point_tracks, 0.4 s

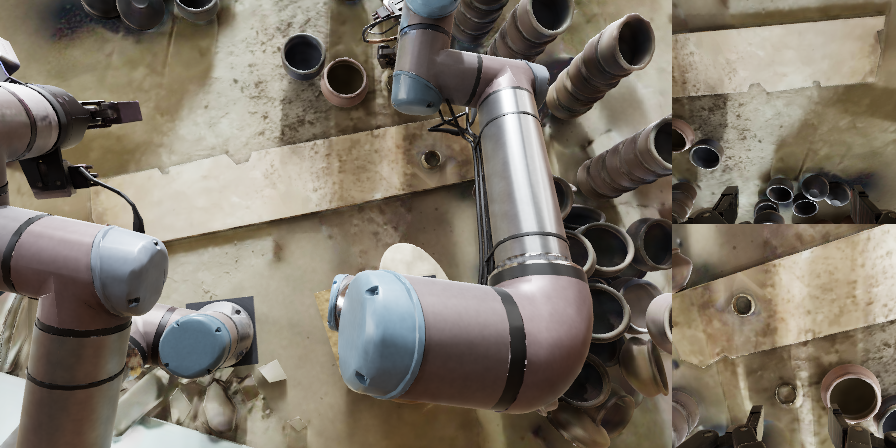R 157 -335 834, 7 -4 100, -100 -6 7, 55. L -350 -164 572, -9 -32 94, -99 10 -7, 88. Camera 1119, 6 -17 -98
0: (416.0, 46.5, 0.714)
1: (425.9, 70.1, 0.831)
2: (391.1, 69.1, 0.837)
10: (51.8, 118.1, 0.458)
11: (62.8, 116.4, 0.568)
12: (137.7, 110.8, 0.575)

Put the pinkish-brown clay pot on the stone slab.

0: (375.6, 37.6, 0.859)
1: (389.4, 67.8, 0.972)
2: (366.2, 66.4, 0.981)
